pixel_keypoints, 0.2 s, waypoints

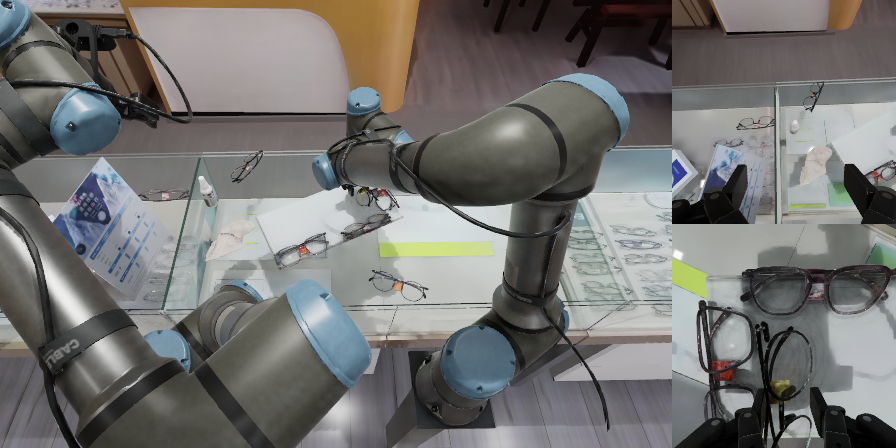R 64 -101 1131, 1 57 82, -90 37 -25, 44. L -380 -186 732, 0 10 100, 100 1 0, 88. Camera 916, 0 -57 -82

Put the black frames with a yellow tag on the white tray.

R524407507526449502518452511
